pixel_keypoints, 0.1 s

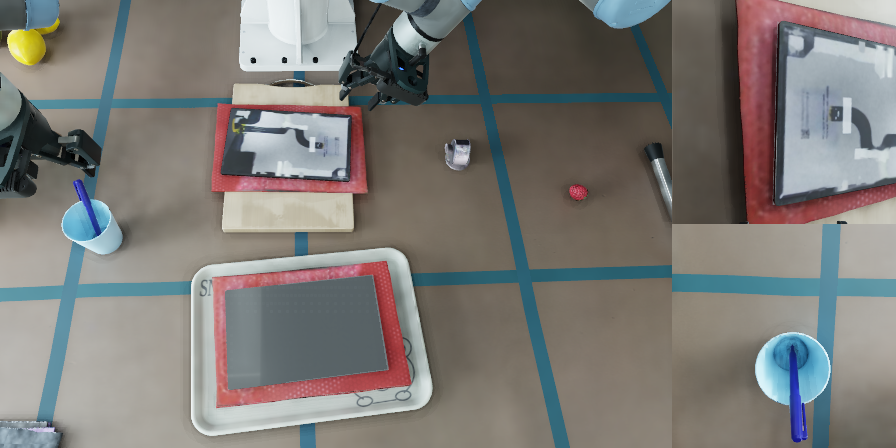R -406 -78 707, -6 31 95, -100 3 -7, 80. L 40 -239 912, -48 35 81, -88 -22 -42, 61. Camera 799, 5 -41 -91

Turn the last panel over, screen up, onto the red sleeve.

R178356481260417484193419484 L555251504504300506536319503
